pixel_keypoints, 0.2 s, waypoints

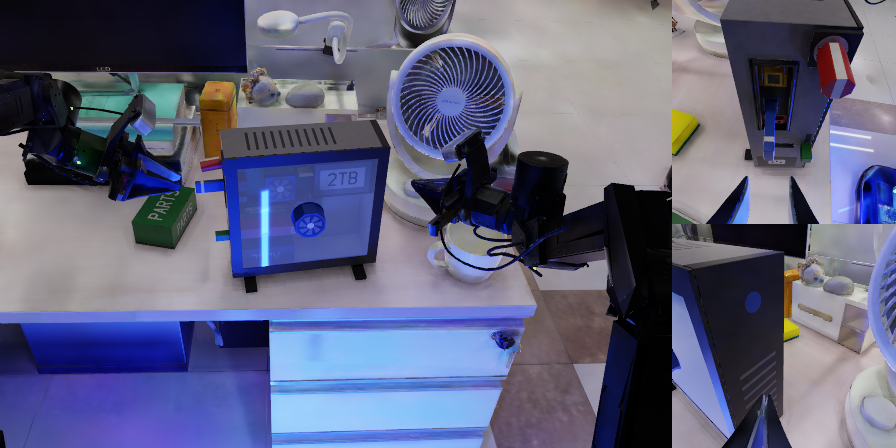R 123 -56 909, -77 -30 57, 63 -47 62, 0. L -233 -61 876, 85 28 44, 22 58 -79, 23. Camera 699, 5 -77 -64

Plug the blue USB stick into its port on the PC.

R658476501580447501588438501 L248397499335452497334426501
